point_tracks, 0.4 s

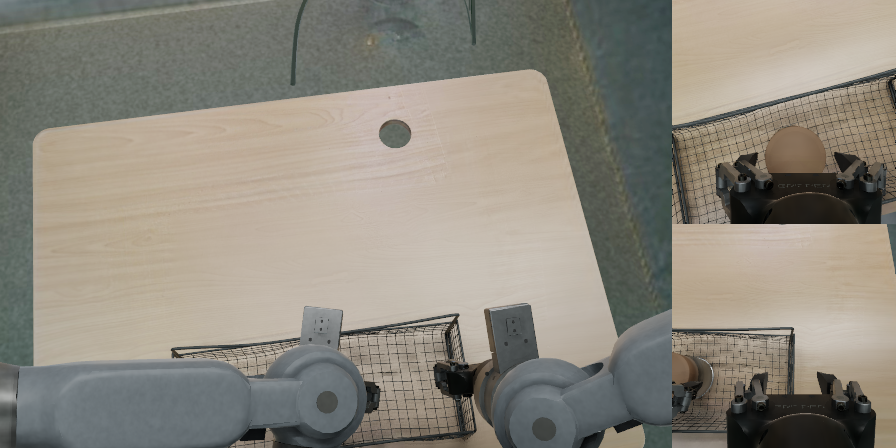R 160 166 994, -5 1 100, 99 -14 6, 59. L -16 208 1038, 3 16 99, 99 11 -4, 92. Camera 1117, 0 -37 -93
0: (493.6, 379.6, 0.874)
1: (436.8, 366.7, 0.992)
2: (501.4, 357.2, 0.996)
10: (319.0, 393.0, 0.920)
11: (367.6, 394.5, 1.036)
12: (279.6, 384.0, 1.041)

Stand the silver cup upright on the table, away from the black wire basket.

0: (493.4, 379.6, 0.874)
1: (436.2, 366.8, 0.992)
2: (501.7, 357.1, 0.996)
10: (318.2, 393.2, 0.925)
11: (352.2, 393.4, 1.041)
12: (293.7, 386.2, 1.045)
